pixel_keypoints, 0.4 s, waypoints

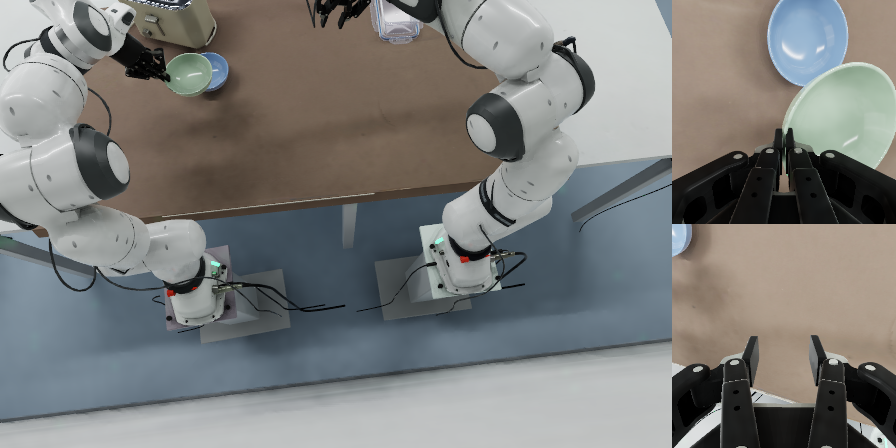R -10 -505 1033, -32 34 88, 93 -7 36, 44. L -476 -408 1150, 37 21 90, 91 -29 -31, 5. Camera 1137, -1 -29 -96

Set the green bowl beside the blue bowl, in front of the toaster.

R513143499483198498510203501 L260253524299288521295292519
